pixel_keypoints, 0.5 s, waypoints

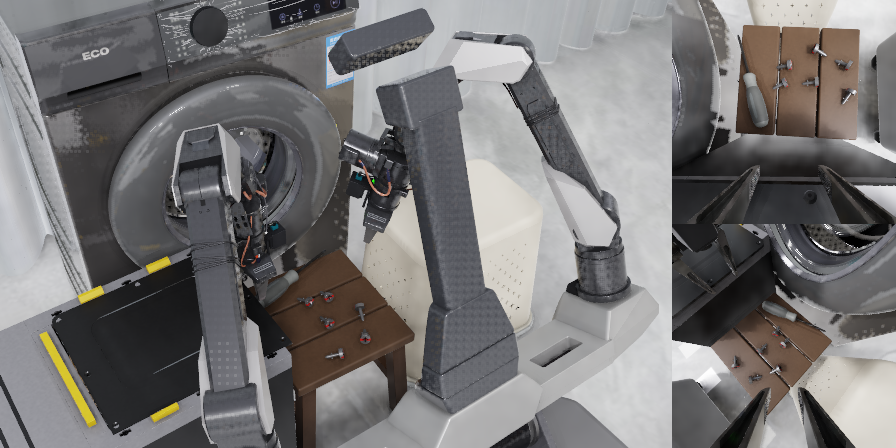R 64 17 1490, -25 68 70, 24 -65 72, 21. L -154 113 1475, 0 73 68, 56 56 -61, 50. Camera 1467, 0 -74 -67

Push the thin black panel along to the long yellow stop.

R553445500532523501537504499 L402529495418619493397581496
